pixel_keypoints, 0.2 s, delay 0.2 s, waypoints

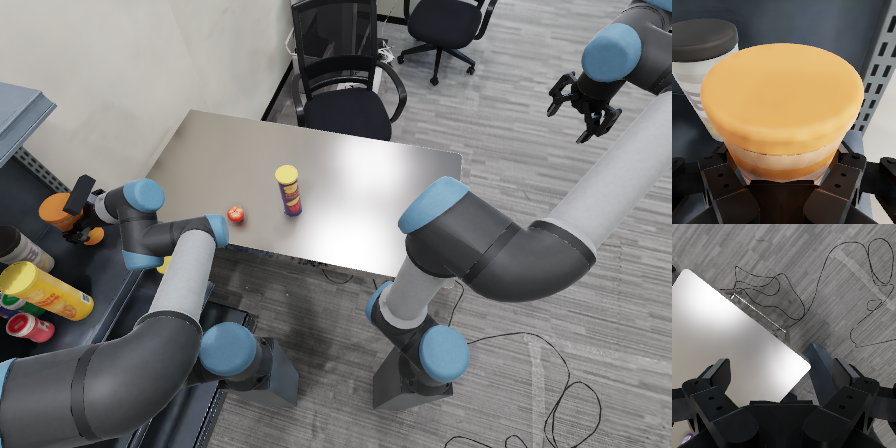R 522 -222 827, 0 49 87, 45 78 -44, 85. L -660 -6 918, -87 20 45, 6 -87 50, 68. Camera 1124, 0 -49 -87

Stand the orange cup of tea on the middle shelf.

R761289500712333500745378500 L265475479240479469232503491
